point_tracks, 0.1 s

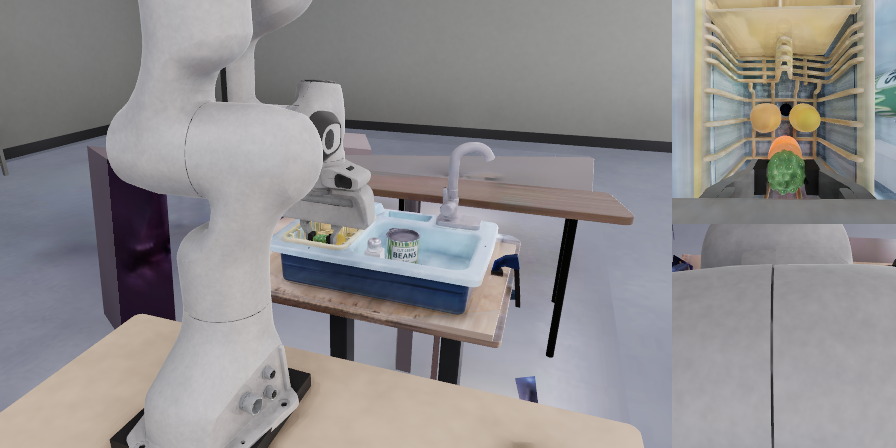R -28 25 966, 0 93 37, 91 15 -38, 28. Camera 467, -1 -93 -37
0: (320.3, 176.1, 0.922)
1: (309.8, 235.4, 0.975)
2: (332.7, 239.5, 0.957)

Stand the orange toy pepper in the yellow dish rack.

0: (320.3, 177.1, 0.926)
1: (310.7, 236.2, 0.979)
2: (331.7, 240.1, 0.962)
